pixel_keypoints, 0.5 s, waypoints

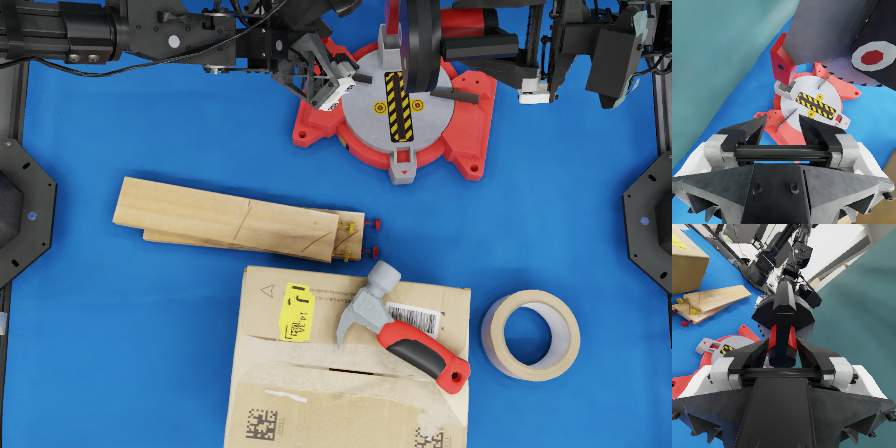R 139 -207 637, -98 -6 20, -6 -83 -55, 44. L 2 -213 735, 56 -20 80, 56 81 -19, 53. Camera 784, 1 -23 -97

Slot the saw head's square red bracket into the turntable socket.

R743218527627244514629189537 L440237501520278501485207502
